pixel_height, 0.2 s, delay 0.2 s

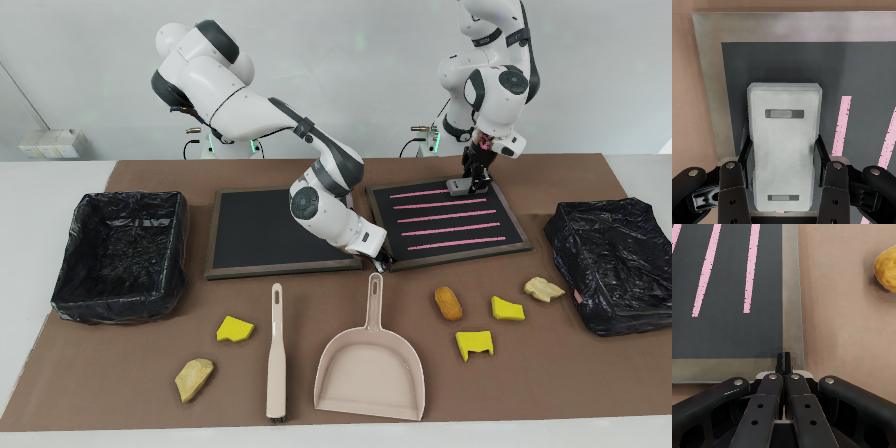R 144 857 527, 61 79 11, 17 0 -99, 0. L 396 852 788, -2 100 0, 17 0 -99, 48. Camera 889, 0 80 60, 100 0 0

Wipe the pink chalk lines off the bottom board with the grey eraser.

R391262026500500501499 L443189028499499502460
